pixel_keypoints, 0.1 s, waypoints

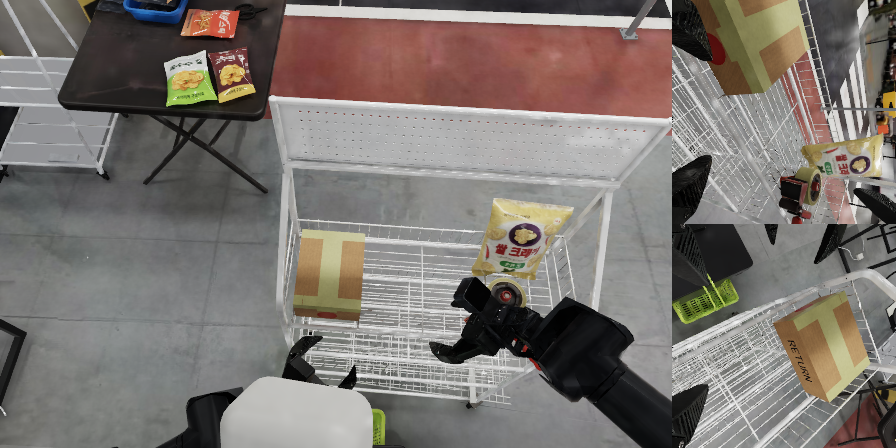R 210 209 1023, -48 10 87, 54 -74 39, 94. L 13 275 1079, 57 -38 73, 76 57 -30, 94. Camera 1218, 0 -47 -88

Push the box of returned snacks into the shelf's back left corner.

done
